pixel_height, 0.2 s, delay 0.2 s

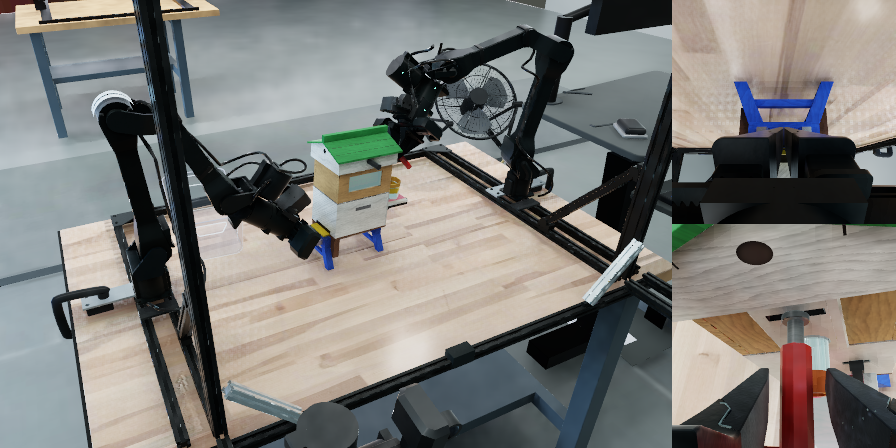R 125 526 1146, -48 67 -57, -52 31 80, 22. L -56 667 1031, 65 64 41, -54 0 84, 0. Camera 731, 0 52 85, 100 0 0

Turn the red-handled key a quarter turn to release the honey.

R392157204482499490499 L311237064500500500501
